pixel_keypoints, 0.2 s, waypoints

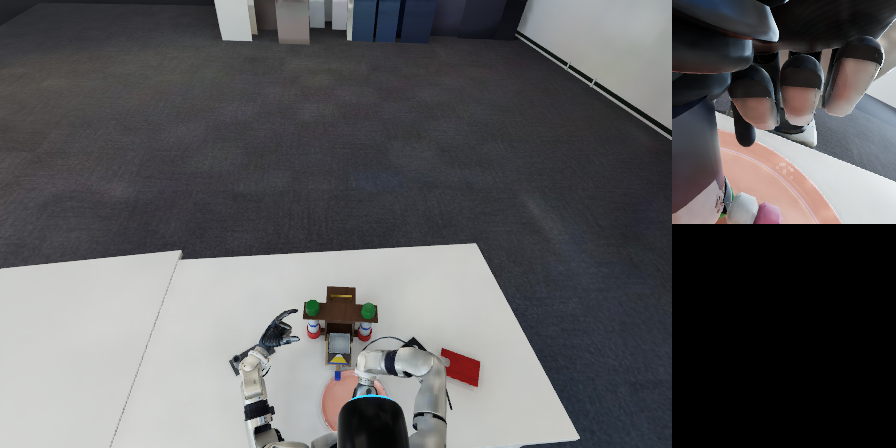R 62 526 986, -32 64 69, 0 -73 68, 34, tips -13 -74 126, -14 -120 125, -1 -82 78, 13 -84 73, 29 -89 66. L -109 286 999, 89 -43 -17, -13 -59 80, 74, tips 12 42 135, 11 137 134, 20 80 82, 32 83 75, 44 86 63. Camera 1125, 3 -68 -73

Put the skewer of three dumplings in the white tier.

R535767511519800514518773508m500500500 L425676500461631503462676496t500501500i500499500r500500500
